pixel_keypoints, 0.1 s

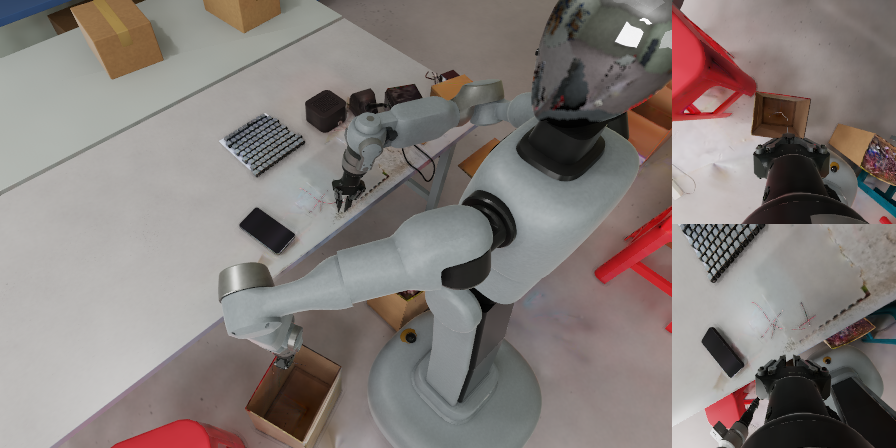R 16 -43 1321, -18 59 78, 97 -2 24, 17. L -133 403 1331, 2 50 86, 35 -81 47, 0. Camera 1105, 0 -57 -82

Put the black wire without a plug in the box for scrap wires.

R495432519485473519500475514 L451706539457716536456721539
